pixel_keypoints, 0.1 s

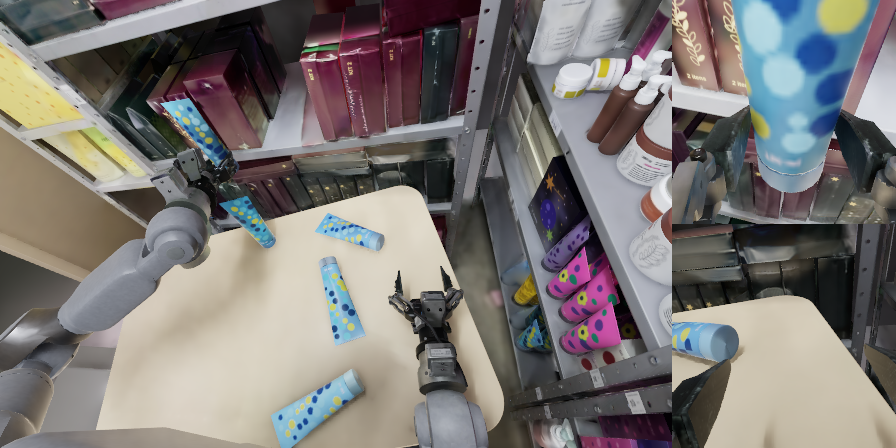R 186 102 664, 5 -67 74, 97 -14 -20, 88. L -286 -166 743, -6 -64 77, 96 -25 -14, 52. Camera 728, -23 -53 -82

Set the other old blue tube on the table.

L364449512381407516370414507
